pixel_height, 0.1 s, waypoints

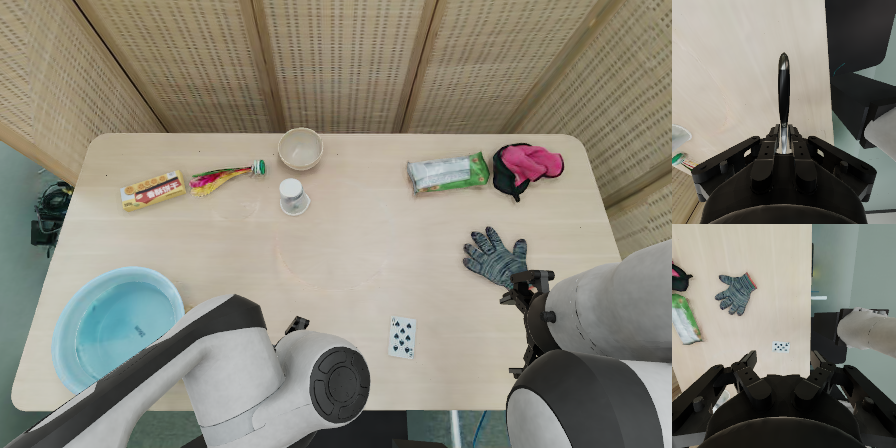R 251 491 27, 1 100 -3, -5 -3 -100, 85. L -95 675 9, -32 94 10, -31 0 -95, 14. Camera 797, 1 93 37, 100 -1 0

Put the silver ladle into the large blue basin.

L234312130500452501486
